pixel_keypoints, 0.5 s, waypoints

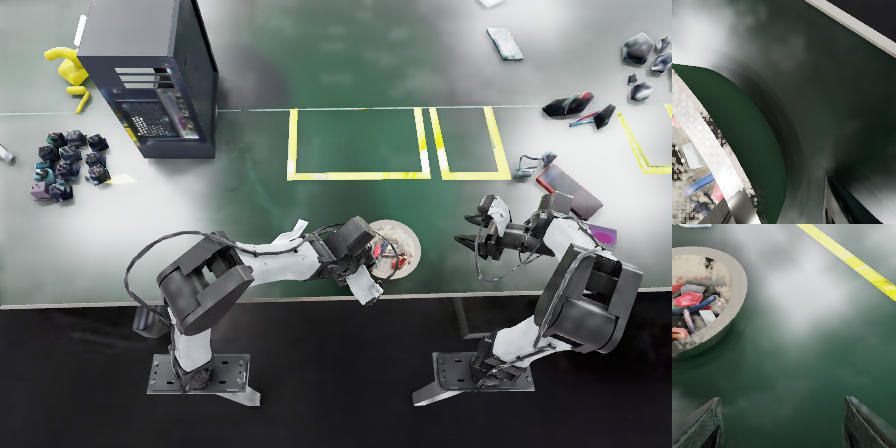R 302 11 949, -76 -14 64, 50 -76 42, 59. L 72 100 981, 47 18 86, -72 64 27, 37. Camera 939, 1 -46 -89

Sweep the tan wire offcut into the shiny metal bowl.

R682520500621529498635486501 L498549446514567453534541448
